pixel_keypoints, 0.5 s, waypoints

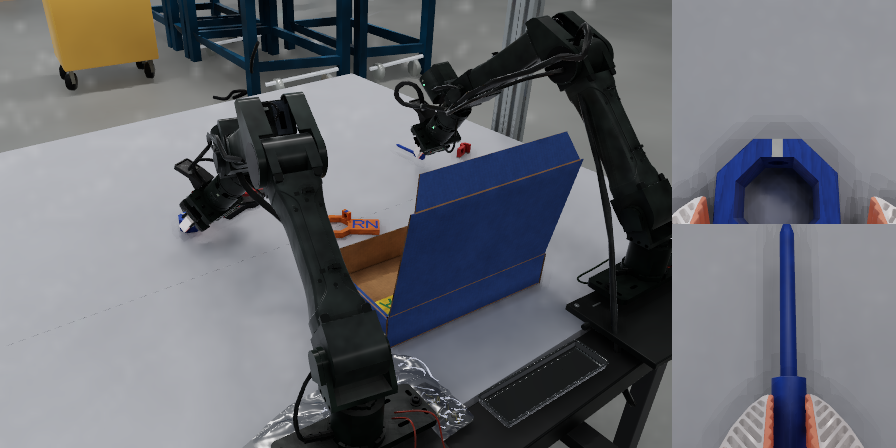R 198 -166 1421, -29 40 87, 86 -29 42, 13. L -275 -10 1203, -60 45 66, 49 -45 75, 63. Camera 625, 0 -86 -51

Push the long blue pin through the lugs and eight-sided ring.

R605330478576386469580380469 L387449500372477501342507497
